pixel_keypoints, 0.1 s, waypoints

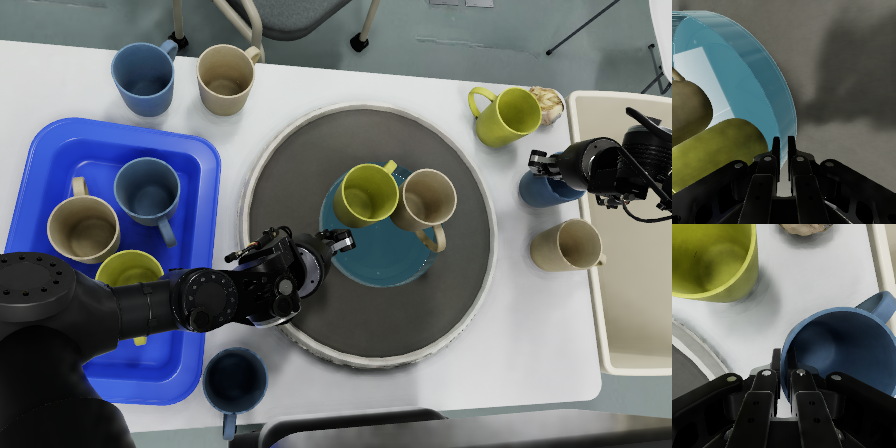R 357 -91 938, -14 -3 99, 96 24 14, 7. L -20 23 843, 20 -22 95, -92 30 26, 9. Camera 874, 24 -21 -95

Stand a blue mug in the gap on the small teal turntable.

R745413499699419500710423499 L468555500480525499495519501
